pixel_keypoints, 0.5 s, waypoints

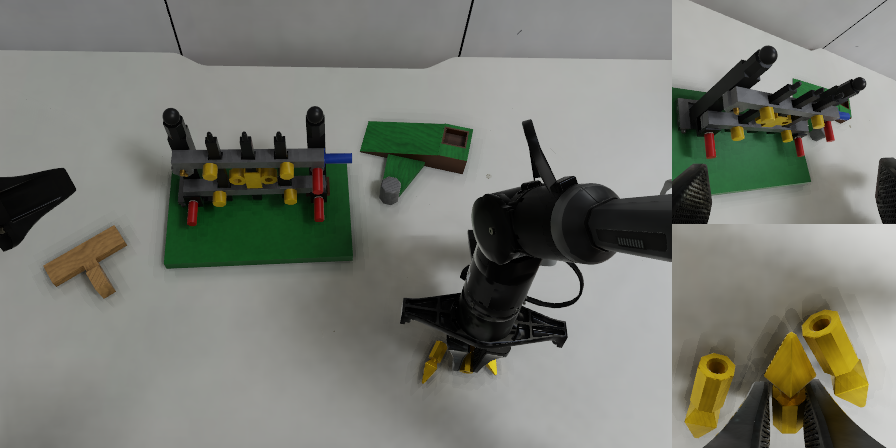R 146 147 691, -4 68 74, 99 14 -7, 14. L -249 -25 521, 55 -43 72, 73 -16 -66, 69. Camera 700, 0 -47 -89

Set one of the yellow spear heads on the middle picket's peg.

R651563403592626438611628447 L097557500226438497179471502
